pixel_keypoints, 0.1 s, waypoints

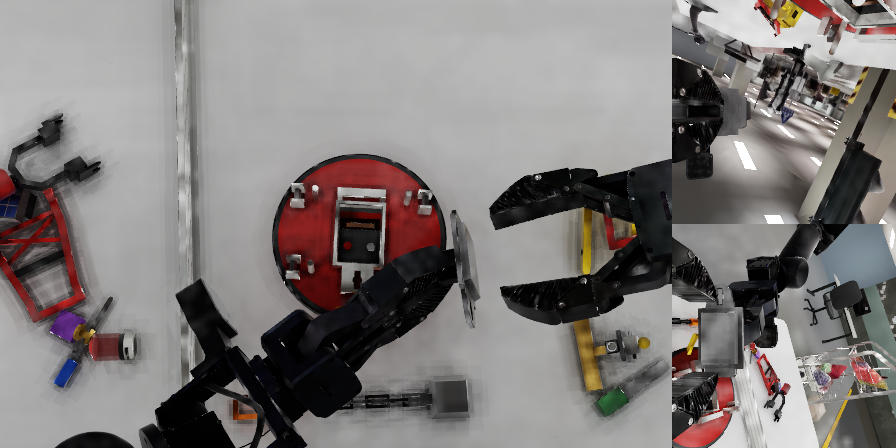R 138 27 884, -94 21 26, -5 -86 52, 65. L 83 37 896, 80 -60 5, -30 -47 -83, 10. Camera 1071, 0 -25 -97

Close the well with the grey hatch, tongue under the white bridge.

R825497497683616496669474499 L480686478599555493601572485
